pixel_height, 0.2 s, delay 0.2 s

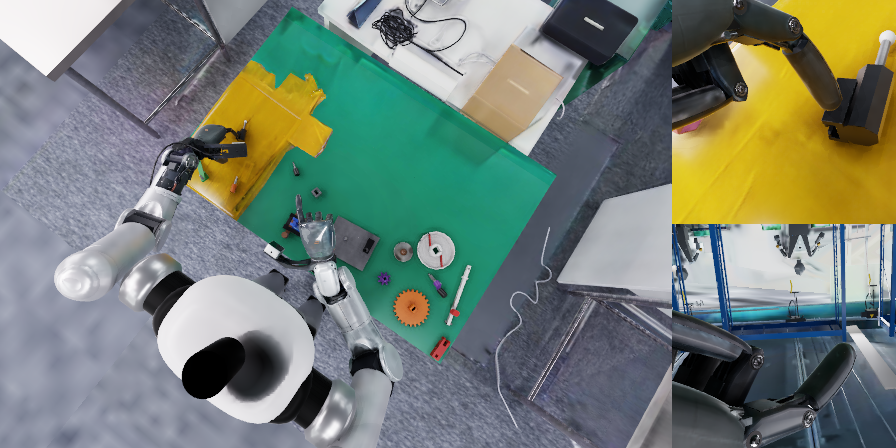R -79 817 144, -5 39 92, -5 -92 39, 98, tips 104 105 75, 61 168 147, 33 96 74, 11 104 76, -12 113 68. L -367 1075 416, 26 96 -3, -40 8 -91, 81, tips 60 -110 111, -1 -166 154, -10 -96 73, -31 -98 75, -50 -97 68. Camera 1117, 1 99 13, 100 -1 0

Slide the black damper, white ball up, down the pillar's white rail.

R304210301500500500499t500500500i500501500 L232142048501486496488t498496497i501506500
